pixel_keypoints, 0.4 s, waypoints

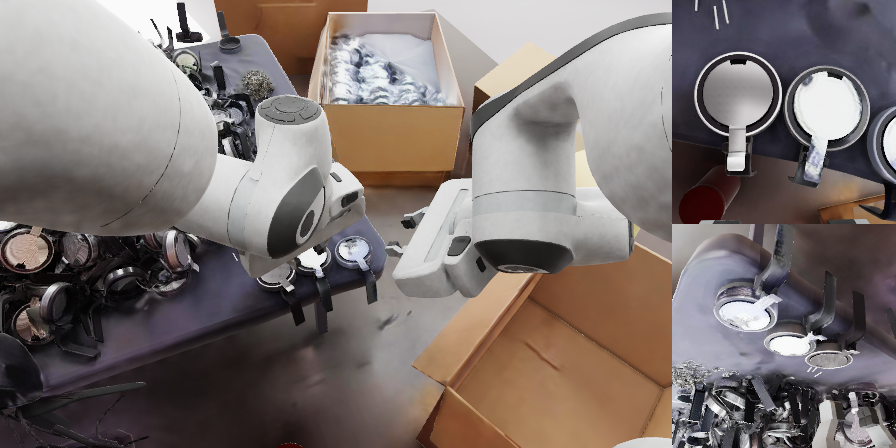R 98 16 640, -71 6 70, -48 69 -55, 44. L -46 48 690, 1 61 79, 82 -46 34, 33. Camera 696, -1 -62 -78

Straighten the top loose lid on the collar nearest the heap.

R642511500575492502556541498 L476436442492507449466530449
